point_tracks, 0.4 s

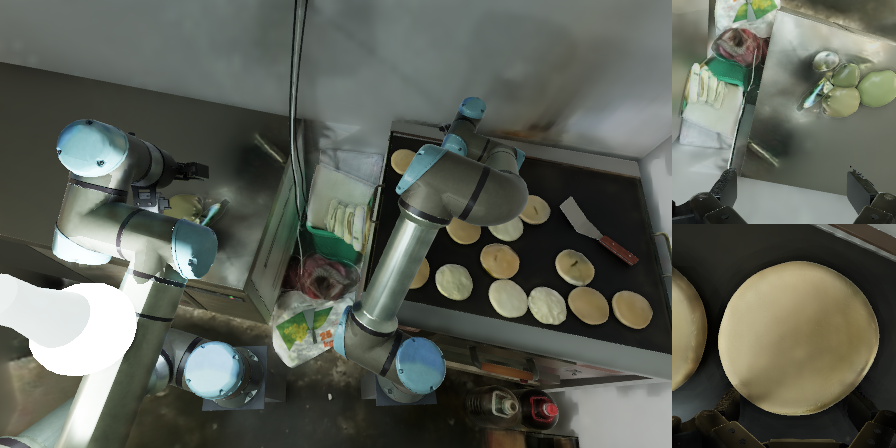R 395 -198 1333, -2 46 89, 98 -15 10, 88. L -339 -104 787, -4 -1 100, -100 3 -4, 88. Camera 1094, 2 -46 -89
0: (452.7, 149.7, 1.227)
1: (428.8, 172.5, 1.328)
2: (456.5, 168.5, 1.339)
10: (155.7, 168.5, 0.667)
11: (155.6, 176.9, 0.785)
12: (205.8, 175.7, 0.789)

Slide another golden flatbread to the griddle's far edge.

0: (452.0, 148.7, 1.230)
1: (428.3, 171.8, 1.331)
2: (455.8, 167.3, 1.343)
